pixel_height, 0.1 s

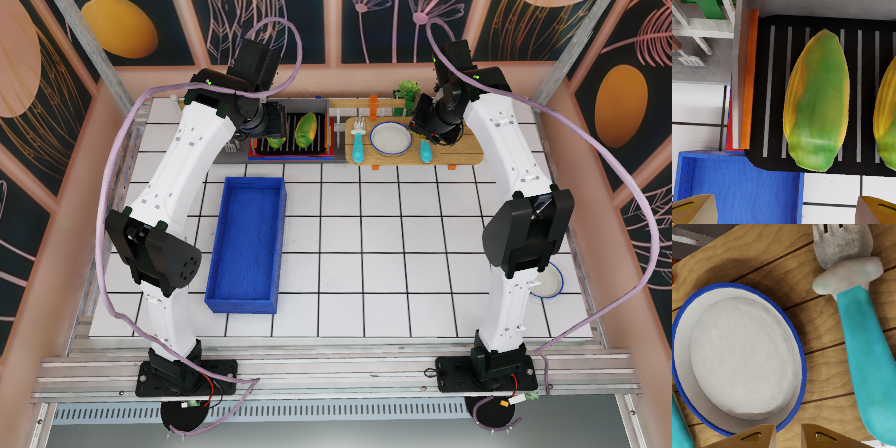R 175 728 624, -25 89 37, 87 38 -32, 10. L -152 671 594, -1 84 54, 100 -2 5, 48. Camera 945, 0 88 48, 100 0 0

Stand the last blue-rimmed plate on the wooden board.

R432136230497501494499 L261126274500500500501
